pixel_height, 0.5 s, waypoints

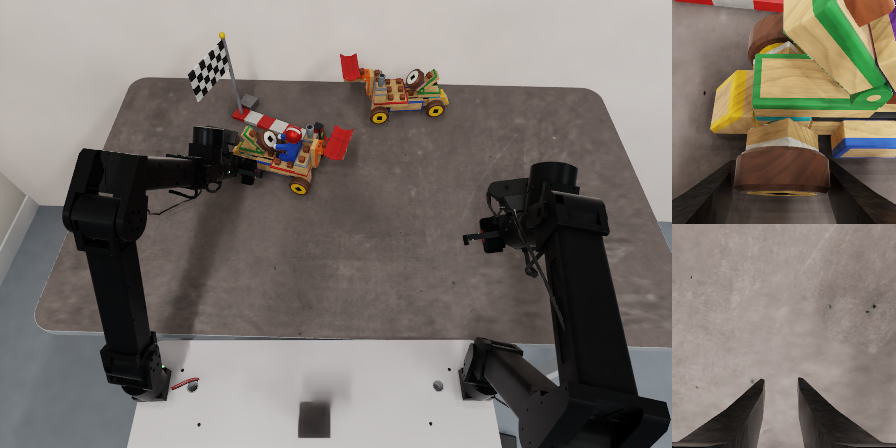R 301 662 375, -5 91 42, 99 -1 14, 19. L -232 808 657, 20 72 66, 96 0 -29, 51. Camera 836, 1 86 52, 100 -1 0

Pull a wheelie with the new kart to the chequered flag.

R494237174500500500499 L247160034503514499459
